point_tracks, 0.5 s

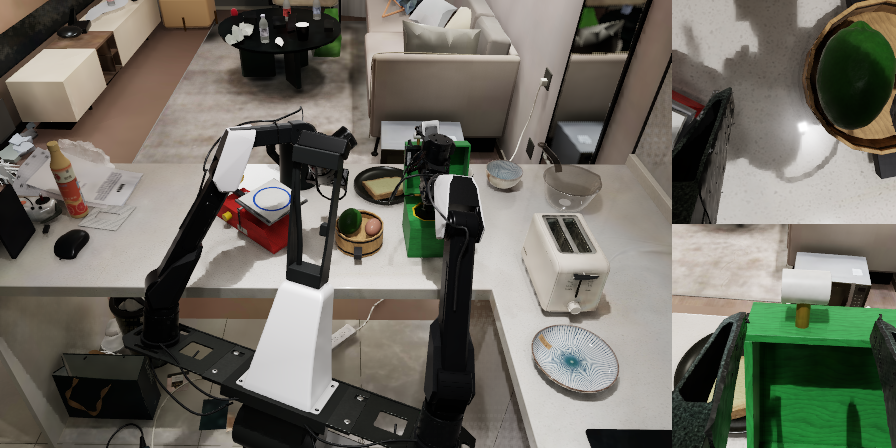R 228 -213 1414, -1 -57 82, 100 -1 0, 54. L -11 -100 1406, 16 29 94, 96 18 -22, 67. Camera 1003, -1 -77 -63
0: (428.2, 165.8, 1.315)
1: (407.6, 144.4, 1.414)
2: (435.4, 144.1, 1.414)
10: (323.4, 168.5, 1.293)
11: (347.7, 188.8, 1.397)
12: (316.1, 183.5, 1.416)

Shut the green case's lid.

0: (427.2, 162.9, 1.325)
1: (406.6, 142.0, 1.424)
2: (434.7, 141.7, 1.424)
10: (322.5, 167.3, 1.292)
11: (347.1, 187.6, 1.395)
12: (315.3, 182.4, 1.415)
